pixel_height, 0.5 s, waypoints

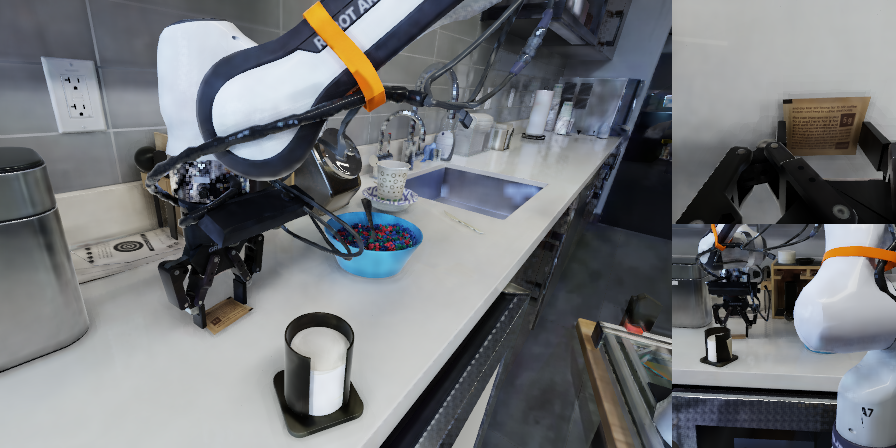R -140 302 392, 0 100 -1, -59 -1 -81, 63. Camera 311, 2 39 92, 100 -6 0

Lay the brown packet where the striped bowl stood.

R218309008501501500499
